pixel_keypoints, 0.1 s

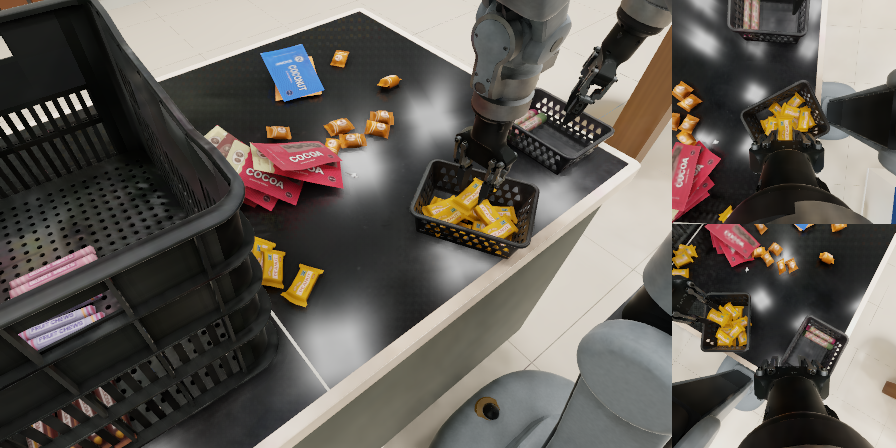R 417 -200 811, -19 58 80, 39 -70 60, 44. L 227 -50 749, 5 62 79, 65 58 -49, 35. Camera 626, 0 -65 -76

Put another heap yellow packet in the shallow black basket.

R774249500728351498731320502 L669377519661465525643447512
